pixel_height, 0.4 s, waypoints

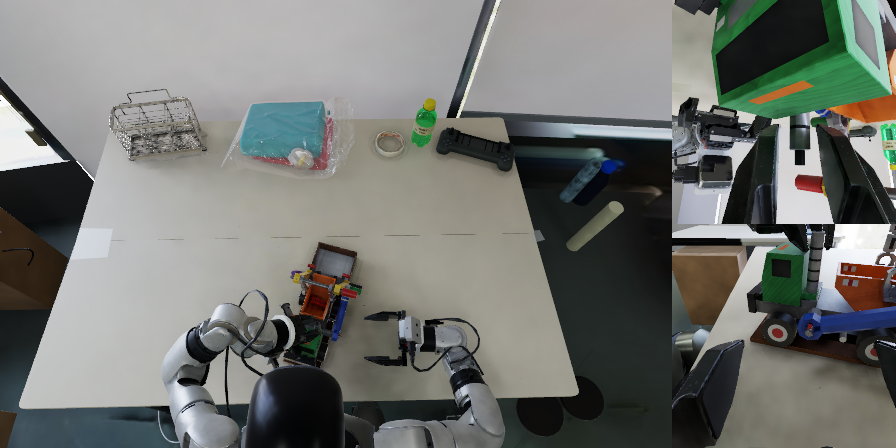R 77 914 223, -99 11 4, 4 -3 100, 78. L -37 873 236, 63 71 32, -47 2 88, 23. Camera 995, 1 88 48, 100 -1 0

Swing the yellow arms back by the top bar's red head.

R371322124497508499497 L290317147501484490501
